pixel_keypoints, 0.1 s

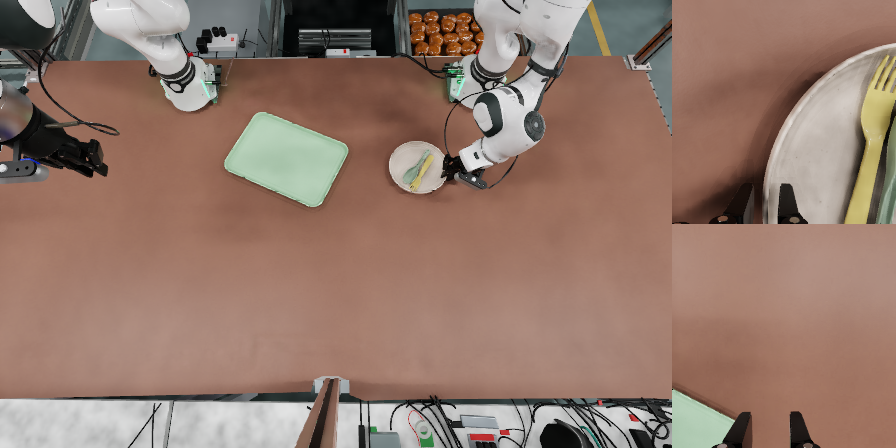R -484 -109 677, 6 29 96, -100 7 4, 26. L 370 -161 1124, -29 21 94, -89 -42 -18, 18. Camera 1042, -2 -33 -94

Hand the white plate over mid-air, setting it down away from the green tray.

R208372500271418500251420500 L634409501606426502614432500
